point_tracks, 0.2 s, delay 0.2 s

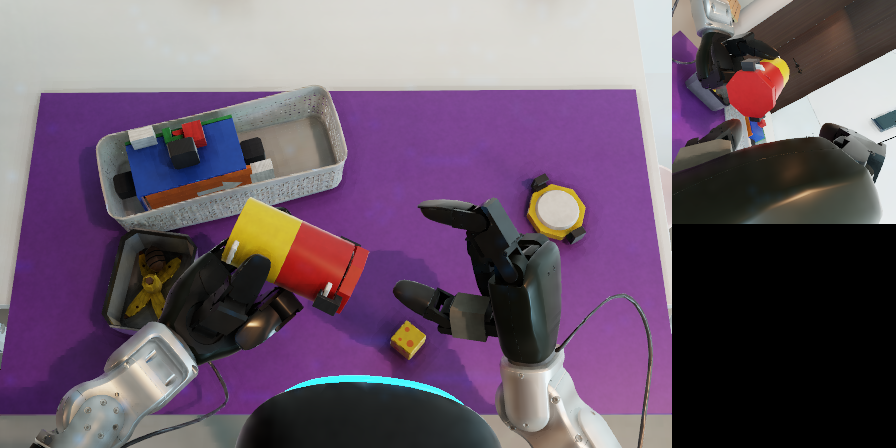R 65 20 691, -94 -31 14, 15 -75 -64, 72, tips -33 39 136, -36 123 128, -56 41 57. L -55 13 703, 62 -56 -55, 25 -53 81, 54, tips 7 52 133, 7 116 137, 44 42 57. Camera 855, -1 -37 -93
0: (563.9, 297.9, 0.674)
1: (405.8, 289.4, 0.720)
2: (430.4, 204.9, 0.662)
3: (-0.033, 0.039, 0.136)
4: (-0.036, 0.123, 0.128)
5: (-0.056, 0.041, 0.057)
10: (191.0, 313.9, 0.770)
11: (282.5, 216.8, 0.733)
12: (253.8, 266.0, 0.673)
13: (0.007, 0.052, 0.133)
14: (0.007, 0.116, 0.137)
15: (0.044, 0.042, 0.057)

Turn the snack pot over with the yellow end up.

0: (567.4, 297.2, 0.672)
1: (407.6, 290.5, 0.720)
2: (435.3, 200.7, 0.657)
3: (-0.033, 0.039, 0.137)
4: (-0.036, 0.122, 0.128)
10: (170.1, 268.8, 0.747)
11: (297.7, 236.1, 0.712)
12: (290.4, 264.1, 0.691)
